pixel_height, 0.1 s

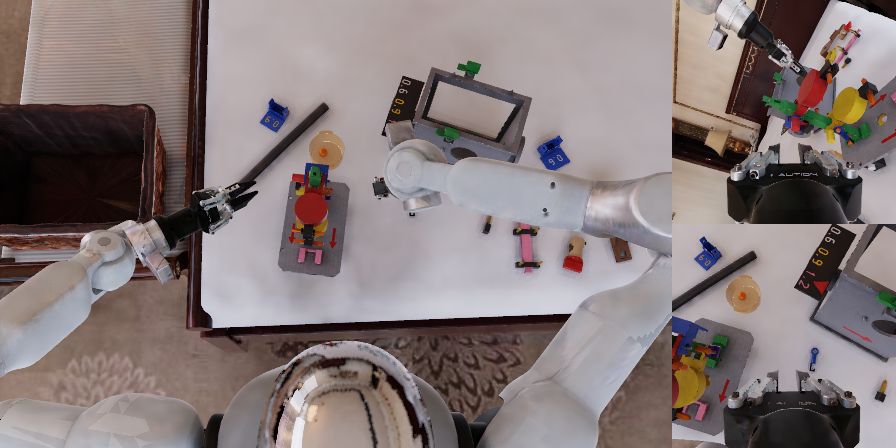R 124 1095 424, -3 96 26, 98 -2 17, 22. L -148 1053 409, 82 18 54, 7 91 -42, 24. Camera 1278, 1 95 31, 100 -1 0

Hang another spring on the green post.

R396193162497504499499 L249186230495502498501
